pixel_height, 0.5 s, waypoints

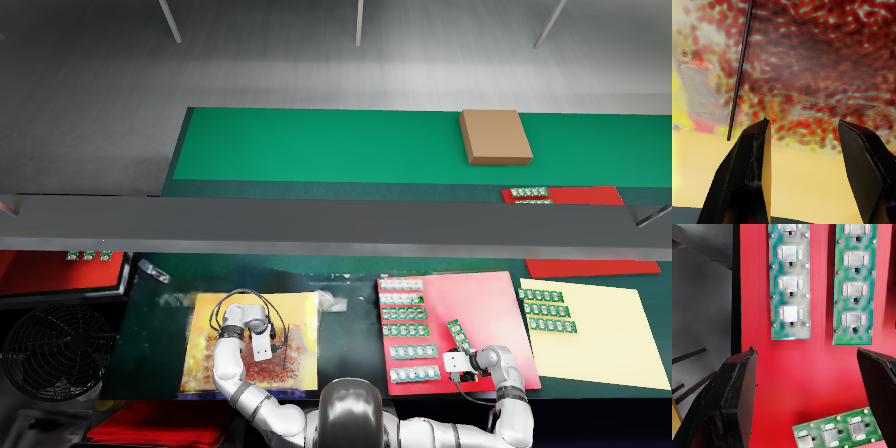R 338 1039 99, -42 91 -3, -5 1 100, 56. L -210 1080 183, 3 98 -17, -98 -1 -21, 38. Camera 1172, 1 88 48, 100 -1 0

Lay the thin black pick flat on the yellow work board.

R449367134500500500501 L267338094500501498502
